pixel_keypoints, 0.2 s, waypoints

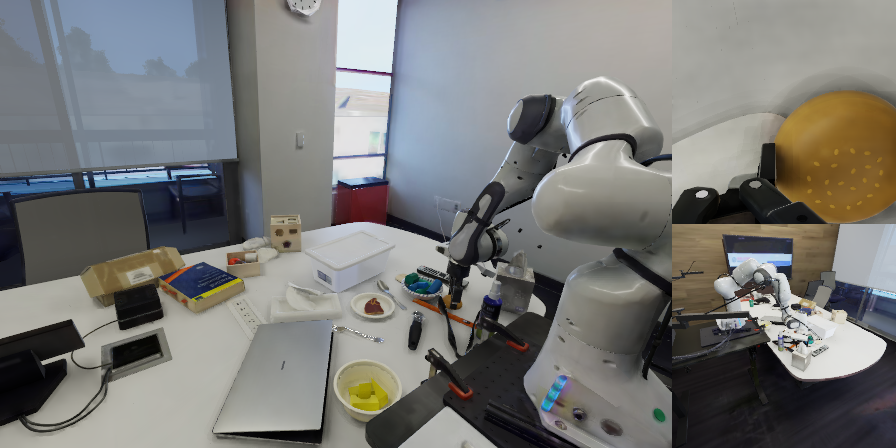R 411 273 1159, -2 92 39, -23 38 -90, 72. Camera 657, 3 -94 -35

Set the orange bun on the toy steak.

R623560488617599473618611504
